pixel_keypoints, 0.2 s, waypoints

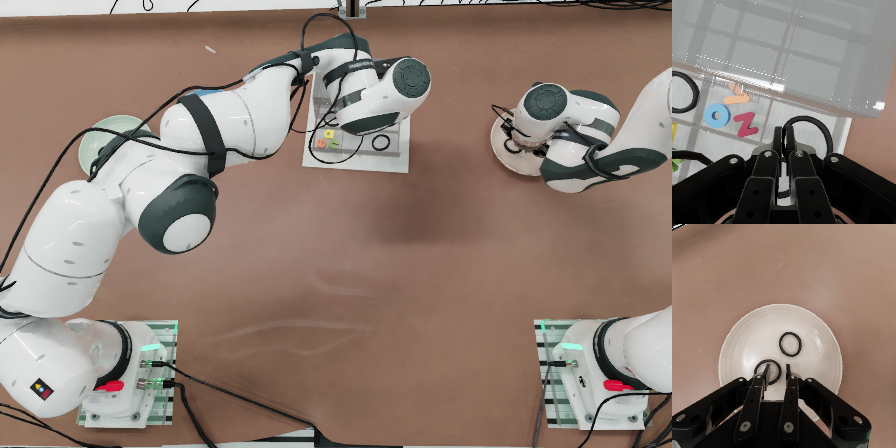R 482 -203 1124, 30 3 95, 73 63 -25, 28. L 113 -268 1098, -5 -6 100, 98 -18 3, 6. Camera 1046, -3 -32 -95

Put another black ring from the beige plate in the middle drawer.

R690372512675377512693397510 L552327513547340511540342511
